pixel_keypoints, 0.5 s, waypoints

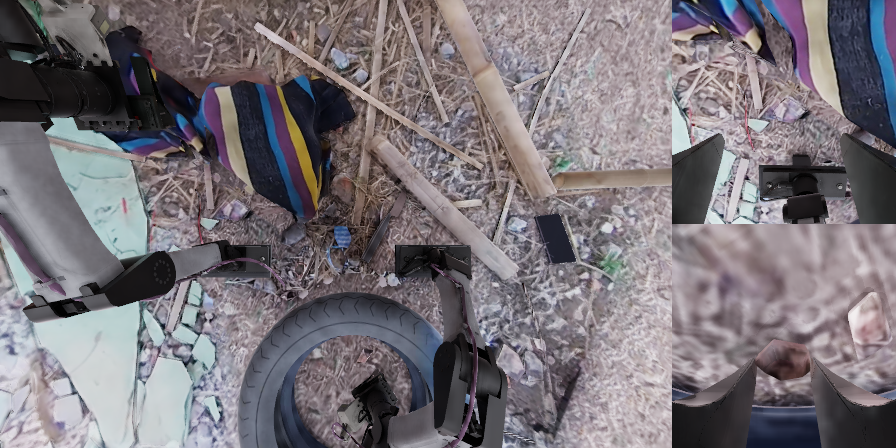R 133 476 767, -9 16 98, -51 -85 9, 40. L -351 -193 457, -2 -43 90, 100 -1 2, 87. Camera 854, 1 -7 -100

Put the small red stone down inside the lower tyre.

R555751532547728530541711526 L253349500339343499280343500
